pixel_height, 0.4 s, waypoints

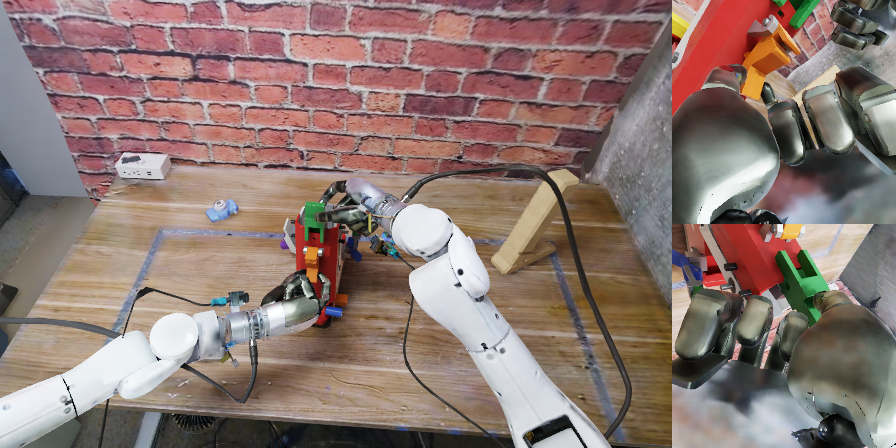R -36 589 574, -85 51 15, -29 -21 -94, 12, tips 3 -150 241, 3 -170 243, 12 -136 156, 36 -137 150, 50 -146 133. L -49 708 516, 23 1 97, 97 -4 -23, 19, tips -39 156 226, -39 187 225, -16 150 130, 6 152 125, 21 163 111. Camera 880, 0 74 68, 100 0 0

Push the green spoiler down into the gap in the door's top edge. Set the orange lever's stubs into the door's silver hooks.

R317219275501500500488t500501500m500500500r500500500 L311274171500500500481t500500500i500500500m500500500r500500500
